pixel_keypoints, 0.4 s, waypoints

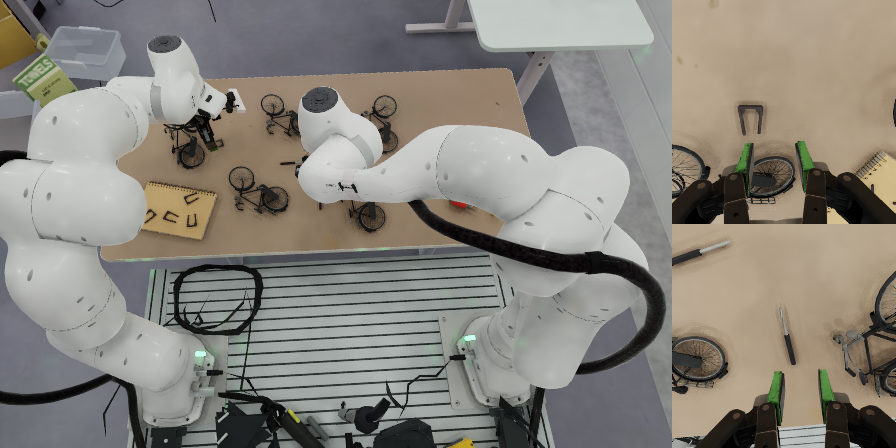R -29 -90 1083, 0 41 91, 100 7 -3, 29. L -351 -231 1174, 1 42 91, 40 83 -39, 36. Camera 1028, 0 -41 -91

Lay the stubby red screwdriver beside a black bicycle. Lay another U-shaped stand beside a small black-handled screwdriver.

R534403472520430483541452467 L338381434358431443351410439
